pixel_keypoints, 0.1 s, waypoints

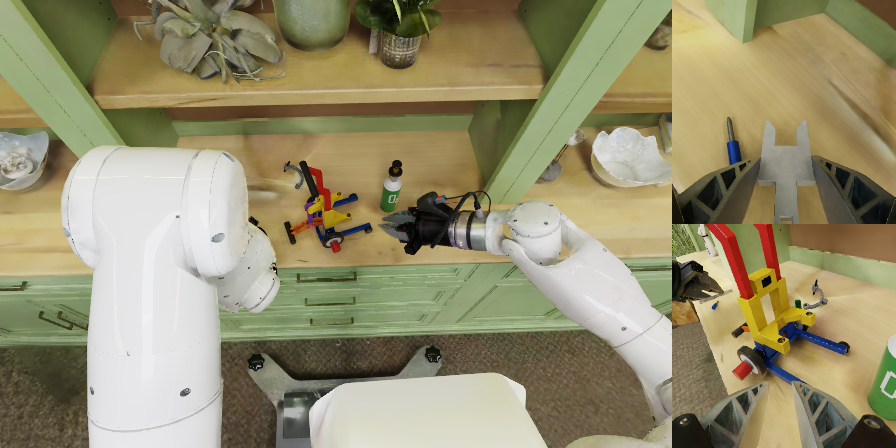R 114 3 811, -78 -7 62, 51 -66 56, 20. L -250 26 855, -37 -21 91, 65 -75 9, 38. Camera 809, 0 -50 -87

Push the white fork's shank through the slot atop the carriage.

R609501502554504505560488499 L407546476403522479398533483
